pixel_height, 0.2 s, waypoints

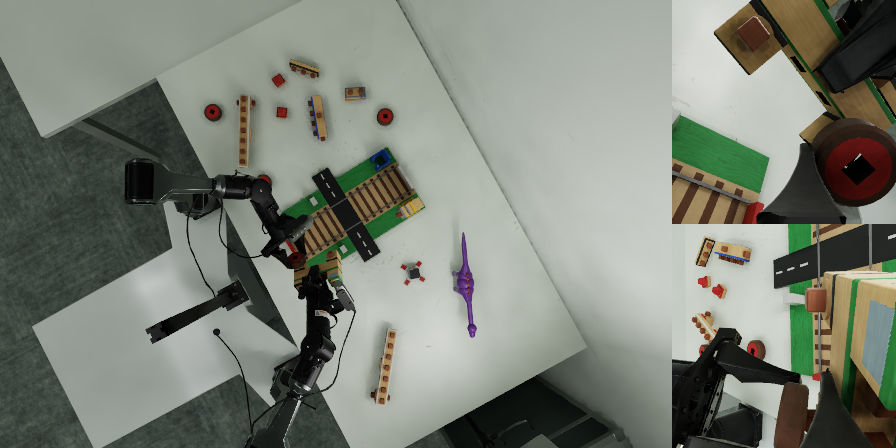R -45 1143 -84, -4 69 73, 38 68 -62, 31. L -105 1145 -42, 40 48 -78, -61 -50 -61, 51. Camera 1331, 0 100 4, 100 0 0

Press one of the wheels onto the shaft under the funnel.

R318273189500499500469 L294260185501500499459
